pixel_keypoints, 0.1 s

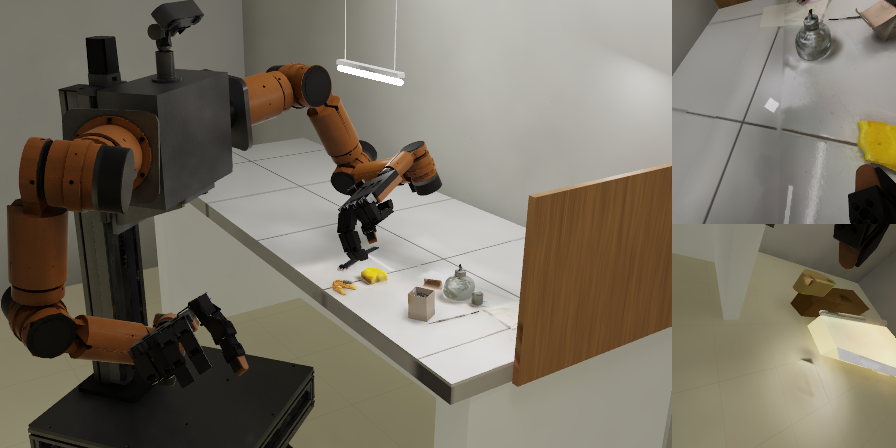R -207 275 1390, 72 69 -3, 35 -32 88, 150, tips -94 -46 167, -184 -207 116, -160 -231 111, -37 -90 42, -19 -109 34. L 95 51 2073, 32 90 30, -7 34 -94, 99, tips -96 62 158, -138 166 150, -114 187 148, -37 91 43, -18 109 35. Camera 854, 0 -94 -34

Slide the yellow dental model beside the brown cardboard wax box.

Ri500500501m500500500r500500499l500500500 L519471495532543498533521494t500500500i501499500m501499500r500500499l500500499
